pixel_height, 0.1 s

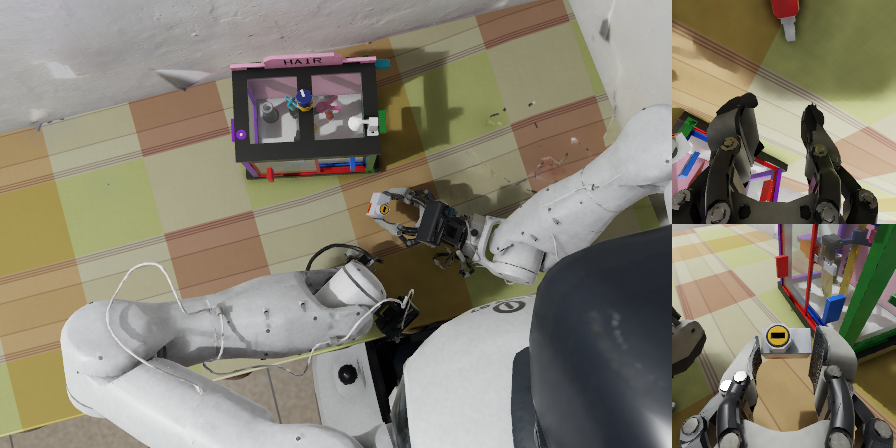R 74 1087 122, -94 10 32, 32 0 95, 45. L 14 1118 6, 4 99 17, -68 15 -72, 37. Camera 1185, -1 100 8, 100 1 0

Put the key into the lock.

R383207098500500500455 L369290061479485490501
